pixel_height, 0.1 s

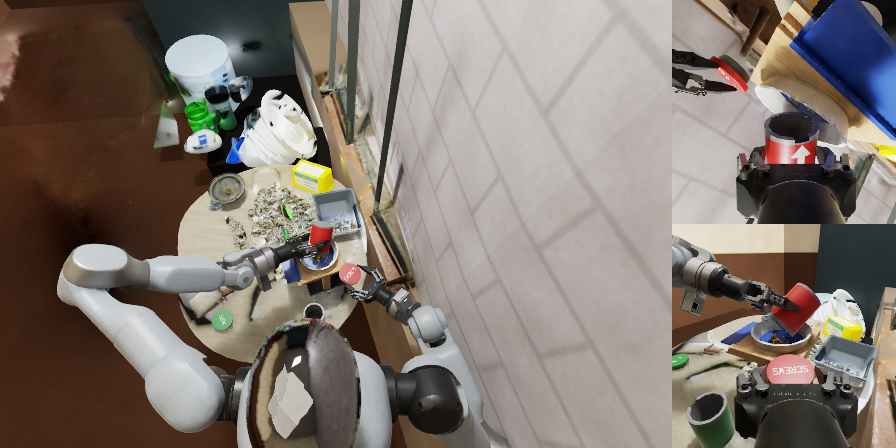R 53 1080 367, -66 40 63, 69 0 72, 70. L -40 1049 479, 80 31 51, -59 54 60, 71. Camera 1281, 0 89 45, 100 -1 0

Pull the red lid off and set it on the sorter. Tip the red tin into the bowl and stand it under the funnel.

R351274200500500500466 L322238238513503496460
